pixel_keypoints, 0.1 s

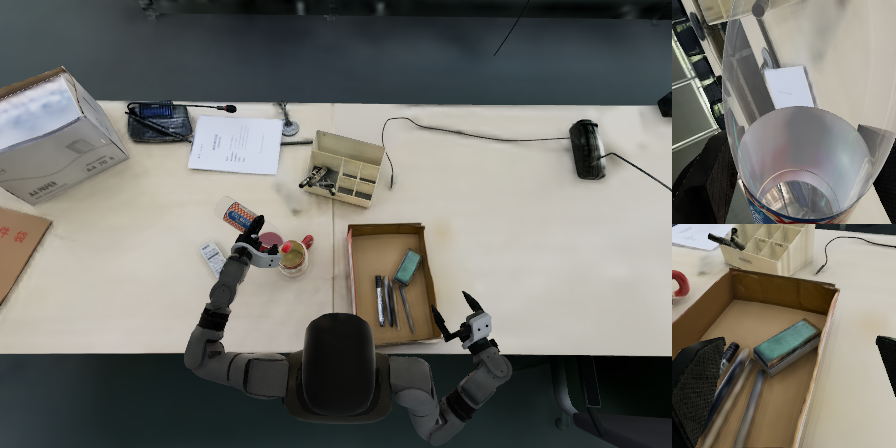R 276 190 876, -39 -74 54, 92 -34 20, 82. L -205 10 972, 19 -63 75, -35 67 65, 64. Camera 1060, 2 -35 -94

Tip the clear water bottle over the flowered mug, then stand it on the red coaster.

R642685500 L407552500423513486426497513
